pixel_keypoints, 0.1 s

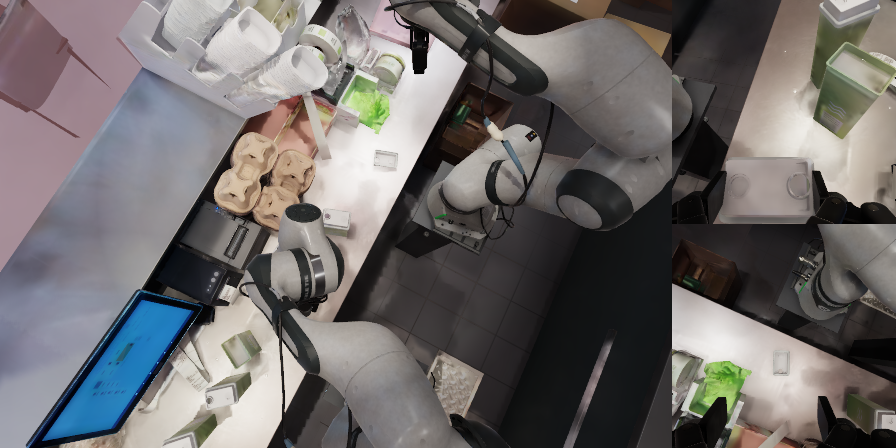R 173 -350 795, 19 31 93, -7 95 -30, 74. L -117 219 973, -16 69 70, -96 -27 5, 70. Camera 1210, 0 -18 -98

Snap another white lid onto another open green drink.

R583179500582222501582281499 L458585511446622508464631510
